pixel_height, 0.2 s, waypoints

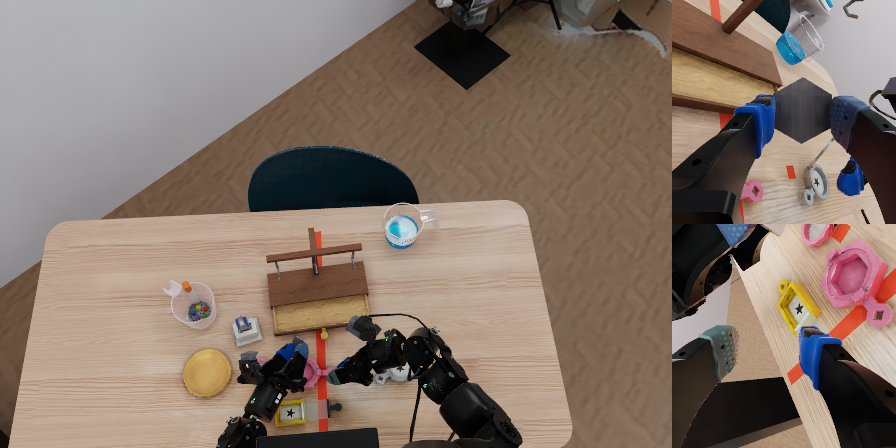R -9 1170 249, -84 50 -20, 35 79 51, 41. L -92 1169 296, 44 14 88, 63 -75 -20, 38. Camera 1299, -1 90 44, 100 1 0

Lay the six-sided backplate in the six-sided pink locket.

R333371138478514506505 L296357140510499485495
